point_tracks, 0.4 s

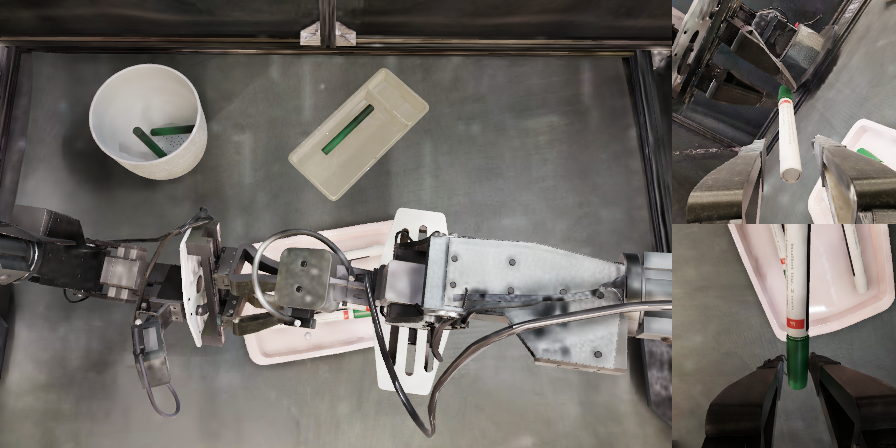R 66 84 567, -2 24 97, 14 -96 24, 14. L -35 73 576, 99 15 -5, -8 75 65, 32. Camera 703, 1 -25 -97
0: (423.4, 293.5, 0.451)
1: (400.5, 325.6, 0.563)
2: (404.5, 291.9, 0.571)
10: (185.3, 277.3, 0.582)
11: (299.9, 312.6, 0.593)
12: (302.0, 278.3, 0.559)

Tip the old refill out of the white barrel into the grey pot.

0: (423.4, 293.5, 0.451)
1: (401.3, 318.7, 0.565)
2: (403.6, 298.7, 0.570)
10: (191.8, 280.2, 0.582)
11: (306.1, 315.8, 0.594)
12: (308.8, 281.3, 0.560)
